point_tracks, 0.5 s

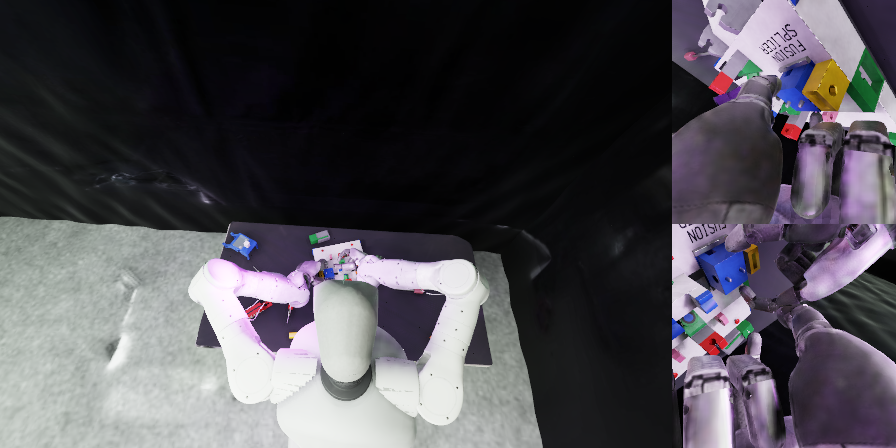R 7 158 1272, -75 32 58, -41 45 -79, 29, tips -40 -75 199, -36 -111 197, -18 -75 99, 1 -78 91, 19 -87 80. L -42 210 1330, 47 36 81, -25 -82 51, 49, tips -48 68 199, -46 125 200, -17 75 101, 3 76 93, 21 82 84. Camera 1324, 2 -53 -85
0: (361.3, 255.0, 1.203)
1: (340.2, 259.6, 1.292)
2: (335.2, 266.3, 1.253)
3: (-0.040, -0.075, 0.199)
4: (-0.036, -0.111, 0.197)
5: (-0.018, -0.075, 0.099)
6: (0.001, -0.078, 0.091)
7: (0.019, -0.087, 0.080)
10: (311.0, 266.4, 1.233)
11: (324.2, 266.3, 1.348)
12: (328.0, 281.0, 1.312)
13: (-0.048, 0.068, 0.199)
14: (-0.046, 0.125, 0.200)
15: (-0.017, 0.075, 0.101)
16: (0.003, 0.076, 0.093)
17: (0.021, 0.082, 0.084)

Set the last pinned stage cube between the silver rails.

0: (361.3, 255.0, 1.203)
1: (340.3, 259.4, 1.293)
2: (335.1, 266.4, 1.252)
3: (-0.040, -0.076, 0.199)
4: (-0.036, -0.110, 0.197)
10: (308.9, 265.0, 1.218)
11: (322.4, 264.6, 1.333)
12: (326.3, 280.1, 1.296)
